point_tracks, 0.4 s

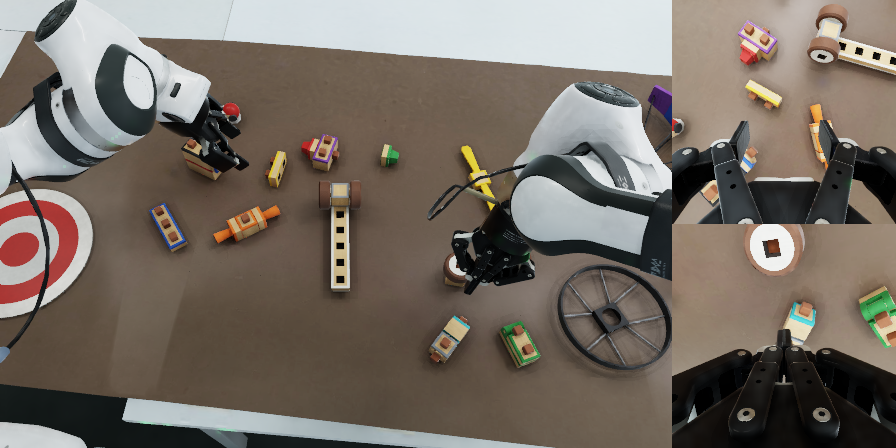R 205 94 810, -27 68 69, 92 39 -3, 1. L -165 -126 898, 47 33 82, 28 83 -49, 69. Camera 859, -1 -49 -87
0: (509.5, 233.1, 0.727)
1: (464.4, 282.7, 0.810)
2: (477.3, 288.2, 0.809)
10: (189.1, 113.9, 0.800)
11: (243.4, 169.9, 0.877)
12: (233.5, 130.1, 0.920)

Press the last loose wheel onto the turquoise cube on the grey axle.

0: (506.2, 249.7, 0.731)
1: (446.8, 288.0, 0.821)
2: (493.7, 316.9, 0.802)
10: (189.1, 113.9, 0.800)
11: (243.3, 169.8, 0.877)
12: (233.4, 130.0, 0.920)
